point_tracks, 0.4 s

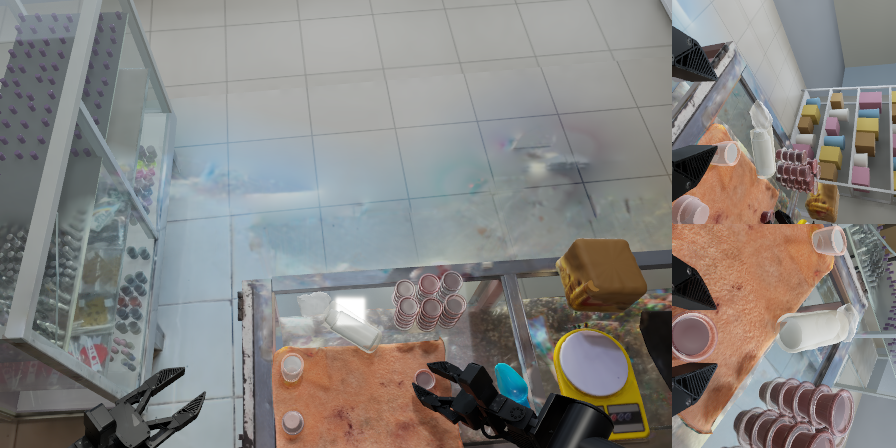R 189 328 1210, -59 -14 80, 65 -67 37, 48. L -274 305 1082, 67 -41 62, 70 63 -33, 59. Camera 1258, 1 -48 -88
0: (468.9, 400.2, 1.114)
1: (415.4, 390.9, 1.197)
2: (434.5, 366.3, 1.222)
10: (135.7, 424.6, 1.008)
11: (204.7, 399.9, 1.069)
12: (179.1, 369.6, 1.095)

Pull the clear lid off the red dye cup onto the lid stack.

0: (468.2, 398.2, 1.107)
1: (416.1, 386.3, 1.193)
2: (434.0, 364.9, 1.215)
10: (135.8, 424.4, 1.007)
11: (203.9, 398.8, 1.070)
12: (180.0, 370.5, 1.094)
